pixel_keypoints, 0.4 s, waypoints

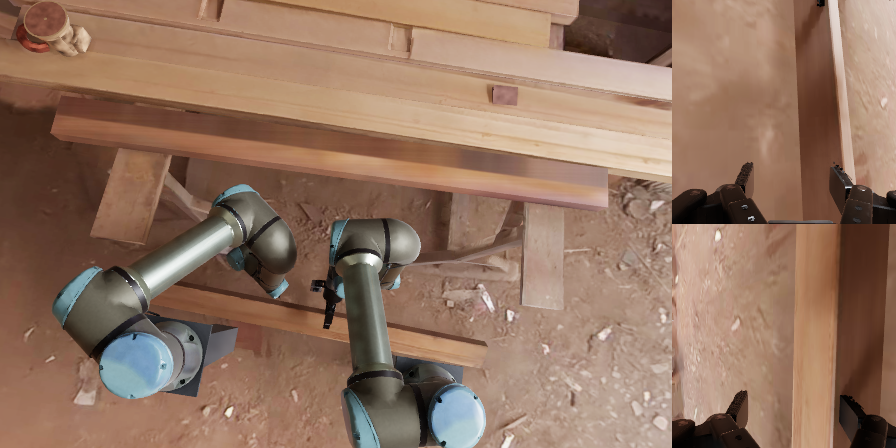R -34 367 1720, -19 85 49, 6 -49 87, 74. L -220 254 1759, 11 78 62, -14 63 -77, 64. Camera 1863, 8 -19 -98

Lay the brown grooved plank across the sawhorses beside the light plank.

R497609500490657502492635496 L440564508440611497445591502
